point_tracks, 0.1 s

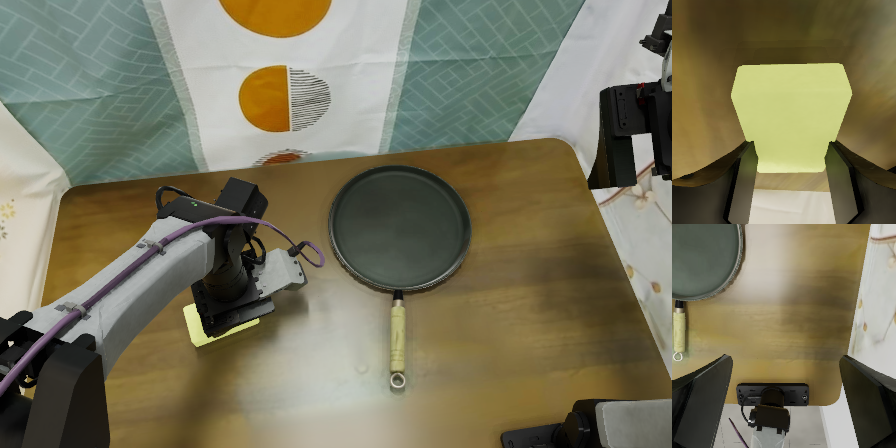R 344 -59 535, -7 0 100, 99 -12 7, 87. L -186 141 719, -2 51 86, 37 80 -47, 52. Camera 755, 0 -46 -89
0: (728.5, 157.5, 0.415)
1: (589.1, 178.0, 0.531)
2: (676.3, 167.7, 0.539)
10: (198.0, 283.6, 0.616)
11: (222.3, 336.0, 0.702)
12: (210.7, 294.4, 0.736)

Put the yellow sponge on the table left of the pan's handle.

10: (205.7, 297.1, 0.616)
11: (230.7, 342.5, 0.708)
12: (218.8, 304.1, 0.737)
